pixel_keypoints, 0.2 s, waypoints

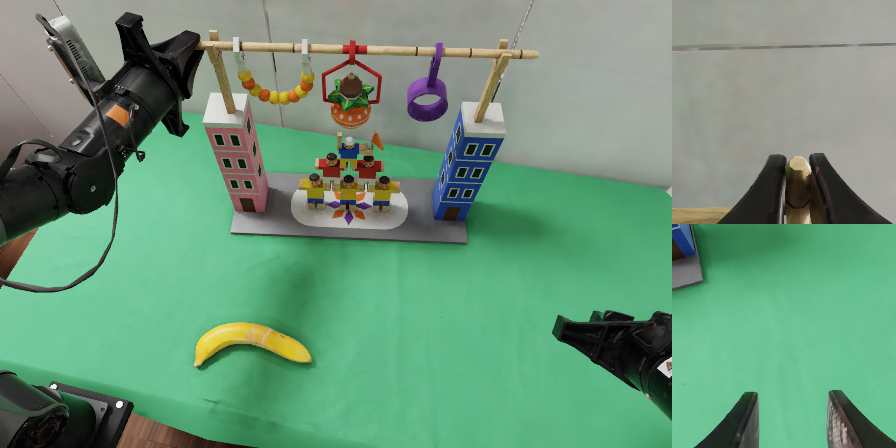R 301 111 478, 18 -12 98, 95 27 -14, 29. L -182 -222 550, 39 -80 46, -1 -50 -86, 10. Camera 724, 0 -51 -86

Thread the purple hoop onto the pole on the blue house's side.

R841729500752642501802664499 L297334504353227512358247497
